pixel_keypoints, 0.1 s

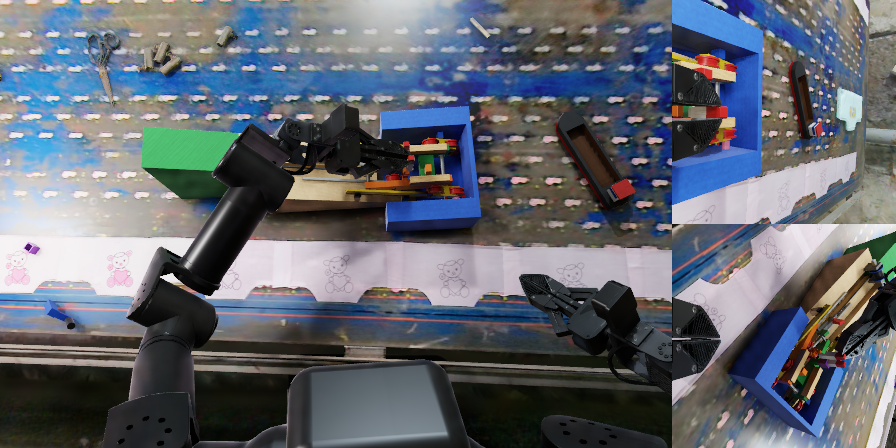R 338 105 880, -48 -37 79, 72 -69 12, 0. L 132 -128 992, 89 8 44, 4 97 -25, 11. Camera 1102, -7 -24 -97

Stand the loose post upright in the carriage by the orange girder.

R750641500 L512392503565411505564397502
